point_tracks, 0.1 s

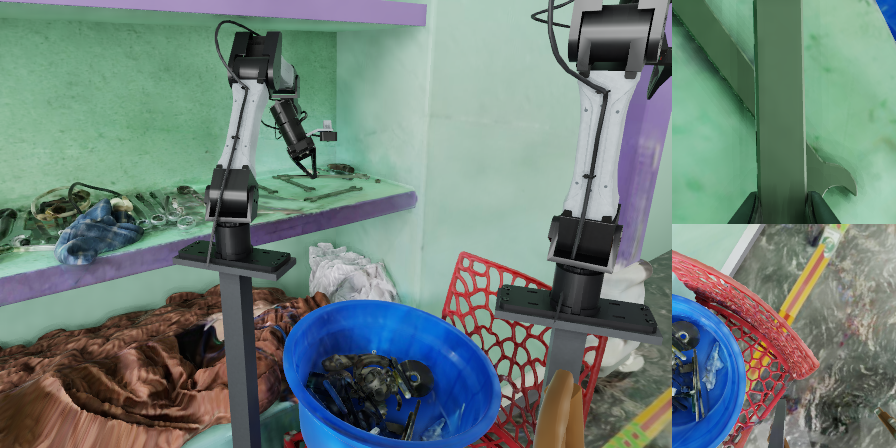R 481 -232 847, 14 71 69, 93 14 -34, 98. L -61 -130 1268, 42 89 18, 14 13 -98, 18. Camera 343, 0 -95 -32
0: (635.6, 19.3, 0.764)
1: (578.5, 87.3, 0.867)
2: (655.7, 90.7, 0.827)
10: (292.0, 130.5, 1.247)
11: (313.2, 173.7, 1.250)
12: (311.8, 173.3, 1.287)

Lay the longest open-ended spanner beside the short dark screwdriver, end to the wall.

0: (635.6, 19.3, 0.764)
1: (578.5, 87.3, 0.867)
2: (655.7, 90.6, 0.827)
10: (292.8, 125.6, 1.258)
11: (315.0, 167.6, 1.277)
12: (312.7, 167.7, 1.296)
